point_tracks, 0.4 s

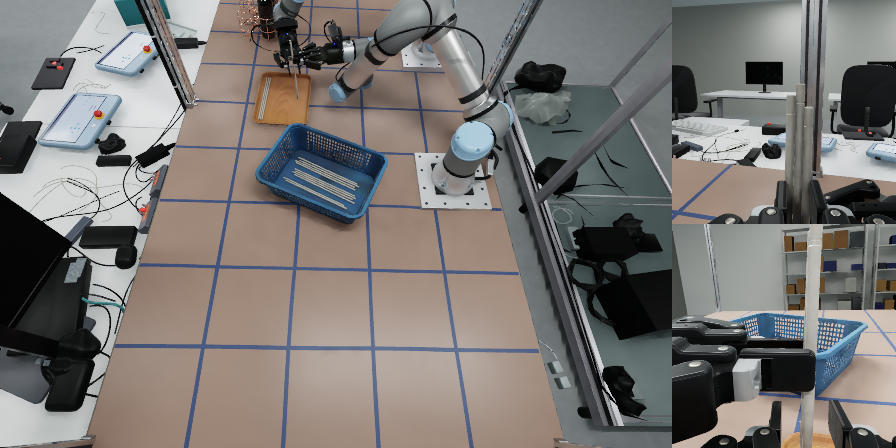R -159 -586 1315, 20 92 -34, -98 18 -9, 35. L -150 -615 1280, -98 18 -9, -20 -86 47, 18. Camera 1024, 4 -48 -87
0: (289.5, 47.4, 1.356)
1: (301.5, 69.8, 1.318)
2: (287.2, 71.8, 1.312)
10: (327.4, 54.3, 1.290)
11: (295.0, 55.5, 1.289)
12: (296.5, 62.1, 1.271)

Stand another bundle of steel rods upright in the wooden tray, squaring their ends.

0: (289.5, 47.4, 1.356)
1: (298.1, 70.2, 1.316)
2: (290.6, 71.3, 1.314)
10: (327.2, 55.2, 1.293)
11: (294.6, 55.1, 1.295)
12: (296.6, 64.2, 1.270)
